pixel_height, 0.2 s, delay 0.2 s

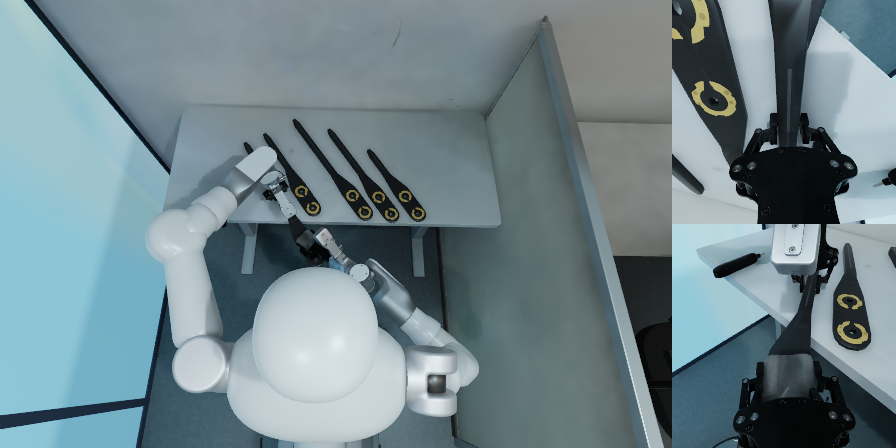R -73 1181 421, -67 40 62, 68 -1 73, 58. L -182 1187 590, 5 99 13, -84 11 -53, 25. Camera 1202, 2 93 38, 100 -2 0

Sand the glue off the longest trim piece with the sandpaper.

R296239021499499500483 L278196015500500500486
